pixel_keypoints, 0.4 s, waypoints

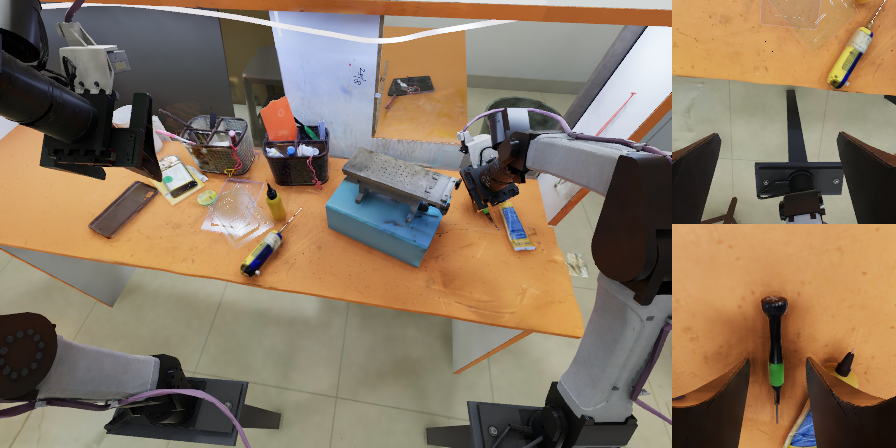R 357 -49 747, 7 18 98, 93 -37 0, 42. L -310 -80 459, 7 11 99, 100 4 -8, 87. Camera 624, -4 -56 -83

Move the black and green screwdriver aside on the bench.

R668455510639482507652474508
